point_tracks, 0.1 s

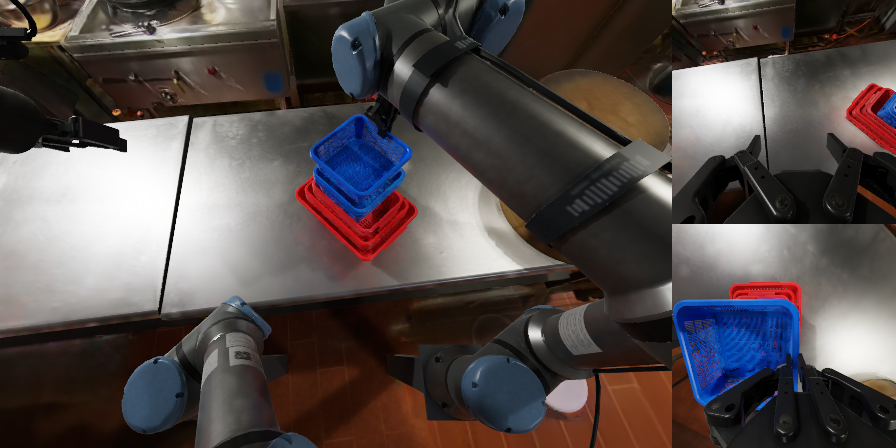R 111 -215 600, 0 45 89, 72 -62 31, 11. L -396 -129 435, -2 -5 100, 100 0 2, 88. Camera 768, -1 -43 -90
0: (394.9, 81.0, 0.493)
1: (380.1, 133.6, 0.595)
2: (389.1, 126.8, 0.605)
10: (8.8, 122.3, 0.316)
11: (130.4, 146.6, 0.436)
12: (64.6, 146.2, 0.434)

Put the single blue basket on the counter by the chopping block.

0: (410.6, 50.7, 0.450)
1: (393.4, 111.7, 0.554)
2: (399.5, 107.1, 0.560)
